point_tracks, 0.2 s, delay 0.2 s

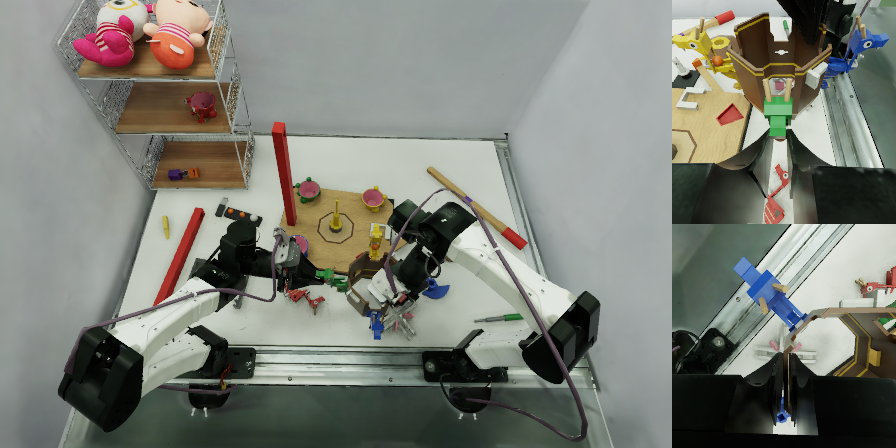R 122 168 795, -50 76 42, -67 -64 37, 4. L -38 120 828, 99 14 11, -6 85 -52, 15. Camera 953, 3 -51 -86
0: (425.4, 262.1, 0.745)
1: (396.3, 305.8, 0.791)
2: (388.2, 297.8, 0.800)
10: (265.5, 270.7, 0.815)
11: (318.4, 284.4, 0.818)
12: (319.7, 270.1, 0.837)

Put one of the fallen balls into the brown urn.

0: (425.4, 262.1, 0.745)
1: (395.6, 305.1, 0.792)
2: (388.8, 298.4, 0.799)
10: (269.5, 270.9, 0.815)
11: (323.0, 280.5, 0.822)
12: (323.5, 272.3, 0.832)
